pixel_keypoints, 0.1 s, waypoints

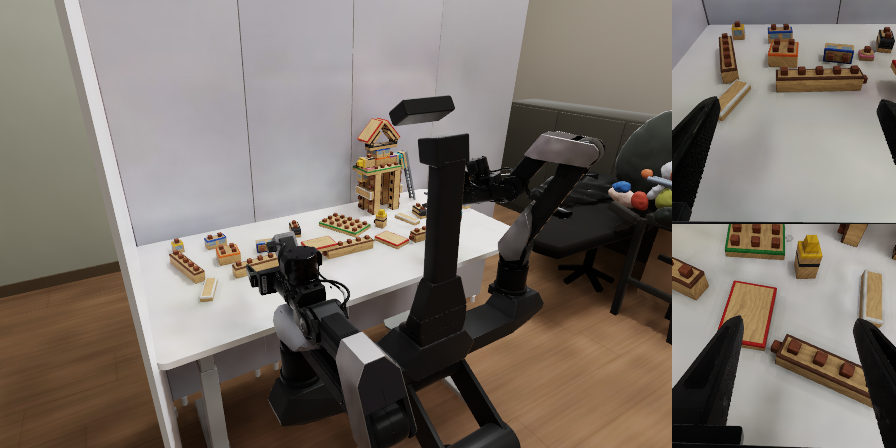R 295 -71 1272, -71 10 69, 61 -40 69, 65. L -143 87 914, -49 -32 81, 87 -19 45, 98. Camera 613, 0 -91 -41

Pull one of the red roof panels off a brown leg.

R622461508582481503590466501
